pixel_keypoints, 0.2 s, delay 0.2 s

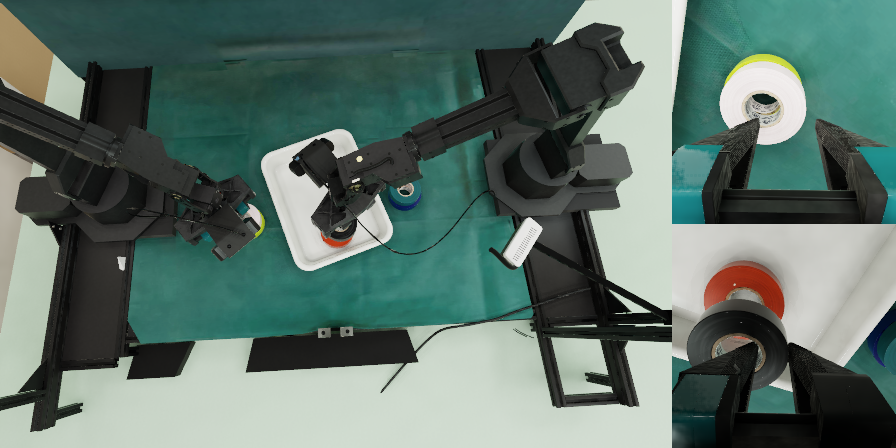R 26 -18 751, 1 28 96, 75 -64 17, 21. L -222 -4 762, 8 29 95, -75 65 -14, 41. Camera 807, -1 -28 -96

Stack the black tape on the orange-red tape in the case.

R510461534505495531512486526 L377473524384516519409486523
